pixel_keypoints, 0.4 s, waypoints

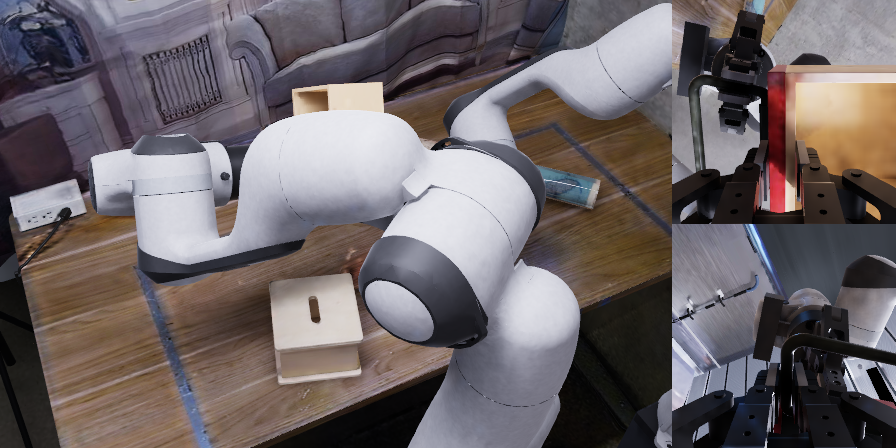R -4 -63 1201, -86 -2 -51, 48 30 -82, 8. L -25 -87 1136, 86 -12 50, -6 -99 -14, 15. Camera 1178, 0 -70 -72

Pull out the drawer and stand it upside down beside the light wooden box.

R566418475495440493500446498 L400474530472420502477439502
